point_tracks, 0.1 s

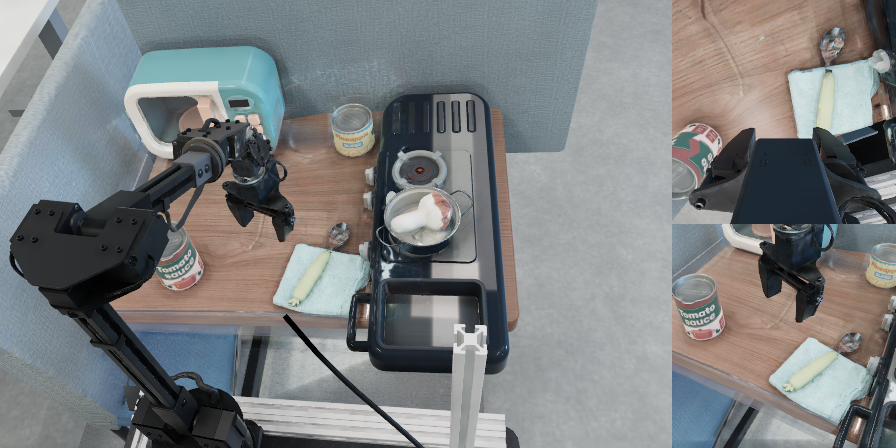R -94 -2 818, 11 60 79, 88 32 -36, 50. Camera 744, -13 -60 -79
0: (243.1, 159.8, 0.723)
1: (242.0, 213.8, 0.831)
2: (286.8, 230.8, 0.805)

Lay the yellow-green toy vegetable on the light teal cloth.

done
